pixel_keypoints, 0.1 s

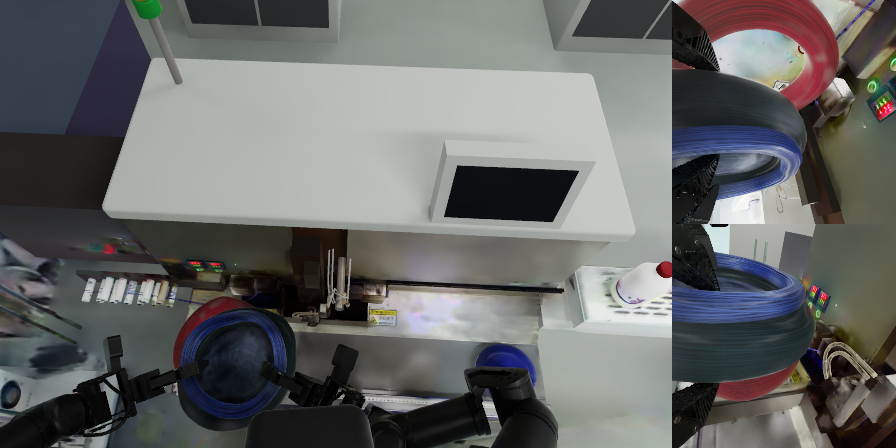R -154 340 1110, -70 -20 69, 57 42 70, 88. L -311 338 1115, 74 -14 66, 57 -37 -73, 85. Camera 1342, -1 -47 -88

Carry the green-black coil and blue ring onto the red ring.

R464740502421703515441712489 L317730503372701516363707490
